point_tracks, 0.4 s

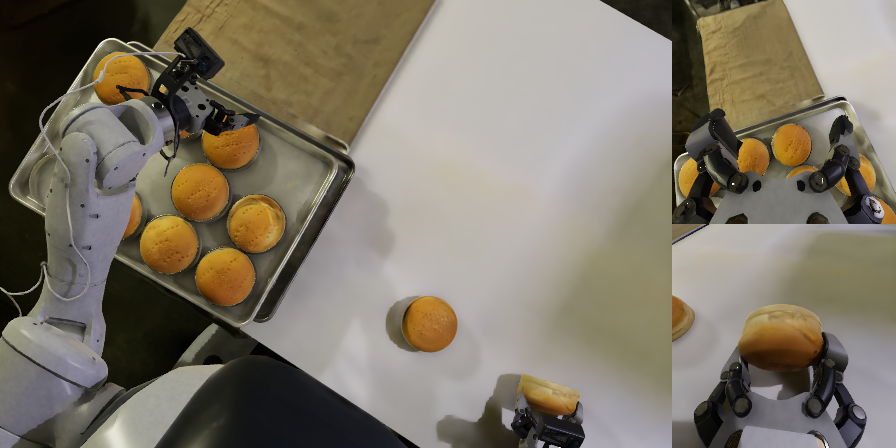R 385 308 1116, 26 -84 48, 96 28 -5, 89. L -170 -220 997, 60 -47 65, 69 72 -11, 120. Camera 1155, 0 -15 -99
0: (541.7, 462.0, 1.059)
1: (519.2, 385.6, 1.119)
2: (578.1, 403.0, 1.114)
10: (174.1, 113.7, 0.918)
11: (260.2, 118.0, 0.989)
12: (202.4, 57.7, 1.004)

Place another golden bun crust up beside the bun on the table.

0: (542.4, 462.7, 1.053)
1: (520.5, 386.0, 1.113)
2: (578.3, 403.0, 1.108)
